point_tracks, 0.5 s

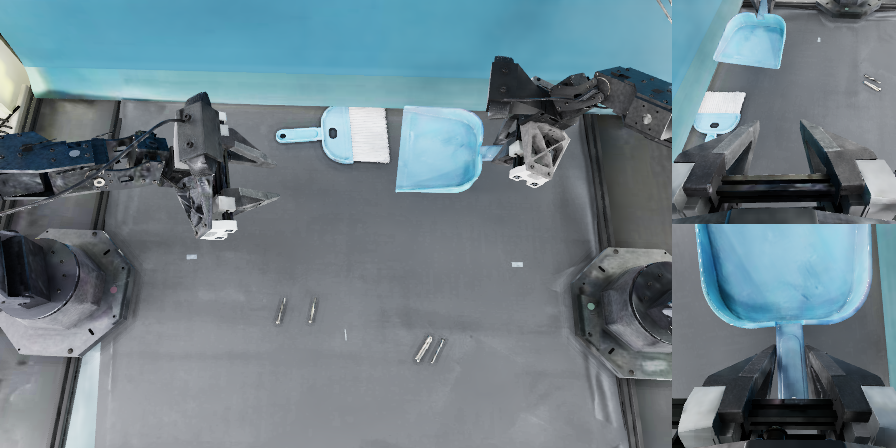R 249 -111 829, -38 26 89, 19 -92 35, 24. L -87 -56 698, 82 3 57, 14 96 -26, 38. Camera 881, -1 -34 -94
0: (557.3, 117.6, 0.723)
1: (497.6, 164.2, 0.821)
2: (500.0, 139.0, 0.837)
10: (176.7, 172.3, 0.630)
11: (271.2, 201.6, 0.691)
12: (266.4, 159.8, 0.706)

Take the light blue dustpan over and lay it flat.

0: (512.6, 110.7, 0.711)
1: (458.0, 154.8, 0.811)
2: (457.5, 143.0, 0.818)
10: (205.6, 127.9, 0.646)
11: (287.3, 168.8, 0.718)
12: (283.1, 129.8, 0.736)
